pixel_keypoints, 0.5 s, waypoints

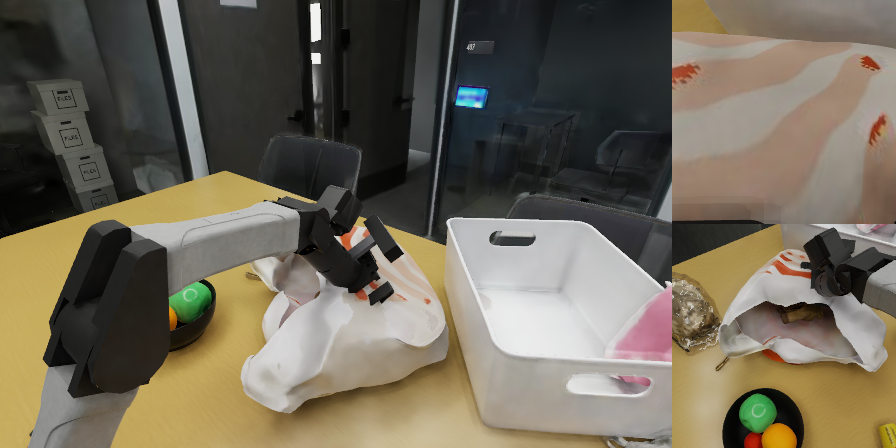R 33 163 664, 55 59 59, 27 54 -80, 74. Camera 510, -2 -89 -46

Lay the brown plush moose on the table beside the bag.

R485599529513615528530671534
